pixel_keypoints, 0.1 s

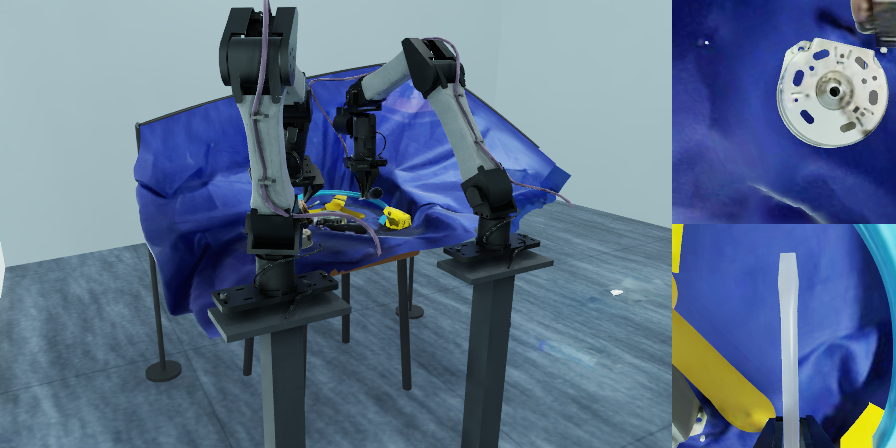R 74 -81 1431, 2 96 28, 98 -7 19, 6. L -110 -52 1165, -17 70 70, 94 -9 32, 90. Camera 421, 0 -95 -30

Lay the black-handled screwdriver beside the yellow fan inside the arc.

R529396509524465513530464512 L458406513477467513427474515
